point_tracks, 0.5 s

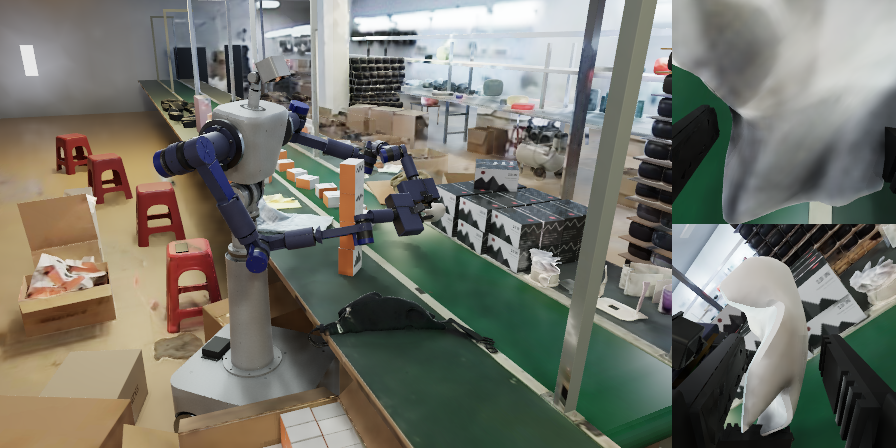R 326 -41 1803, 86 -7 51, 30 87 -38, 31. L 341 -25 1875, 29 91 -30, -88 13 -45, 63. Camera 1333, 0 -94 -34
0: (401.0, 214.6, 1.742)
1: (425.0, 206.4, 1.813)
2: (430.3, 218.9, 1.793)
10: (417.3, 188.5, 1.912)
11: (419.1, 218.7, 1.856)
12: (436.9, 216.0, 1.894)

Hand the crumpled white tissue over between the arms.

0: (401.1, 214.6, 1.742)
1: (426.7, 209.9, 1.807)
2: (428.8, 214.8, 1.799)
10: (416.7, 188.4, 1.910)
11: (419.0, 218.5, 1.856)
12: (435.7, 216.0, 1.891)
